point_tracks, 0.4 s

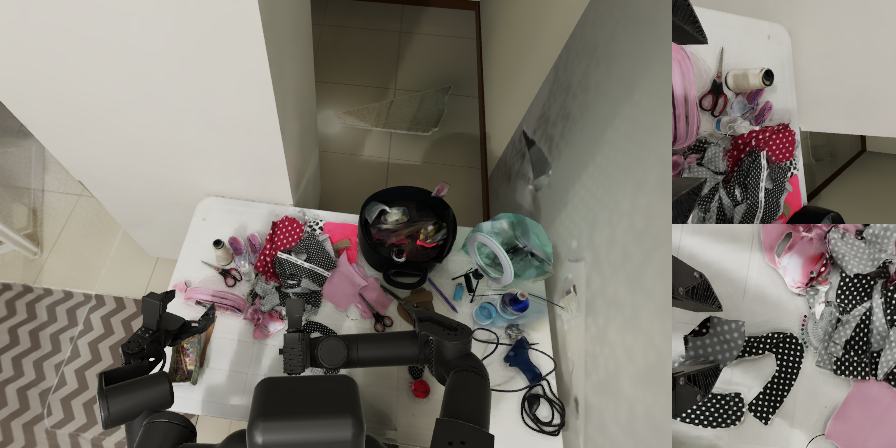R -89 355 1162, -1 28 96, 100 -4 3, 48. L -359 187 1072, 26 -42 87, 95 29 -15, 108. Camera 1269, 0 -47 -88
0: (301.5, 350.5, 1.047)
1: (292.2, 350.6, 1.161)
2: (316.4, 349.5, 1.162)
10: (169.7, 325.0, 0.968)
11: (220.2, 303.7, 1.063)
12: (176.0, 288.3, 1.082)

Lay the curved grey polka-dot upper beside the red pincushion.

0: (301.6, 350.0, 1.040)
1: (294.1, 350.0, 1.154)
2: (314.8, 349.0, 1.156)
